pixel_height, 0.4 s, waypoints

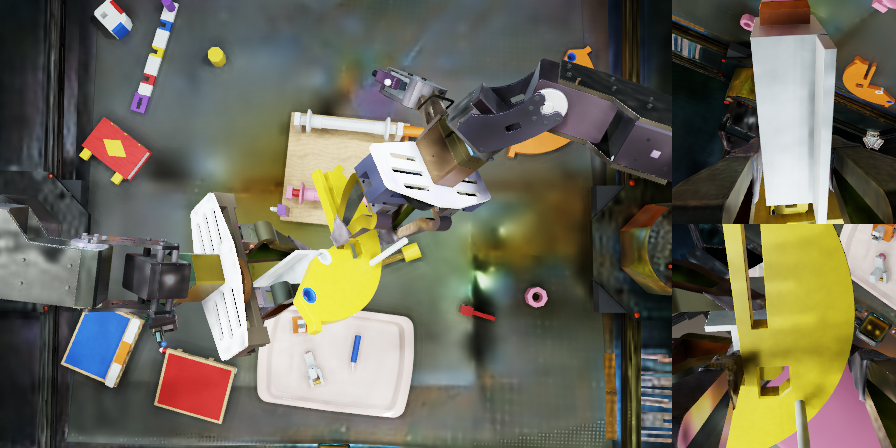R 22 556 12, -62 64 -45, 72 69 -1, 55. L -32 574 -23, 71 71 -2, -29 33 90, 27. Camera 846, -1 100 4, 100 1 0

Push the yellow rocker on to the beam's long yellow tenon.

R357238287500500500460 L310271272500500500473
